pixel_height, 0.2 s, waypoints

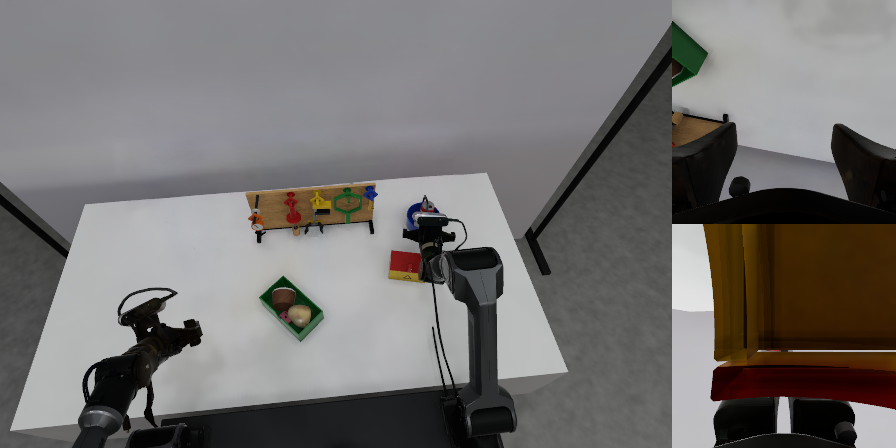R 247 956 651, 10 35 93, -99 0 11, 5. L -364 840 284, -3 82 57, -96 13 -24, 72. Camera 1042, -2 83 56, 100 2 0

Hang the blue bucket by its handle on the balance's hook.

R428219095500500500495 L179331202500500500499
